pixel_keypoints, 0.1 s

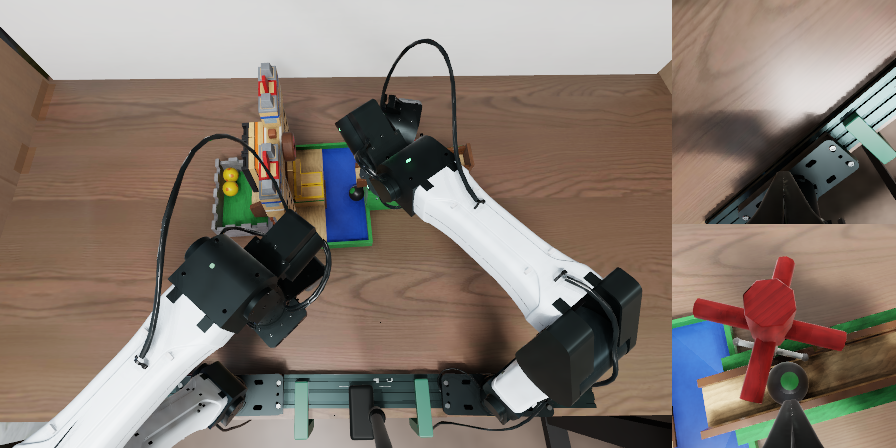R 109 -126 673, 21 -34 92, 97 17 -16, 0. L -94 137 582, 2 35 94, 71 66 -26, 0. Camera 806, -2 -34 -94

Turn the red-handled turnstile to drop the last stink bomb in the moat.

R548415539548398535559400534 L424612500
